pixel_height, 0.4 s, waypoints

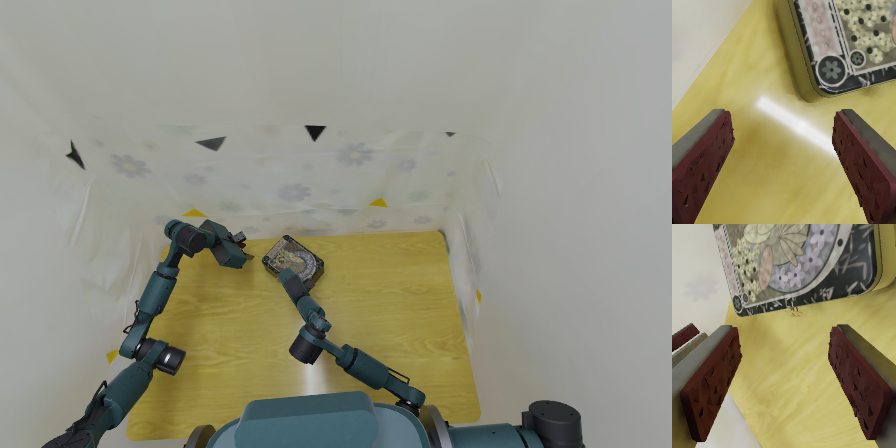R -140 1026 363, -36 73 57, 44 68 -59, 39. L -289 1050 482, 40 89 20, 59 -9 -80, 44. Camera 1166, 0 88 48, 100 1 0

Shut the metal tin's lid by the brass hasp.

R293285152504500497499 L246251116500501500501
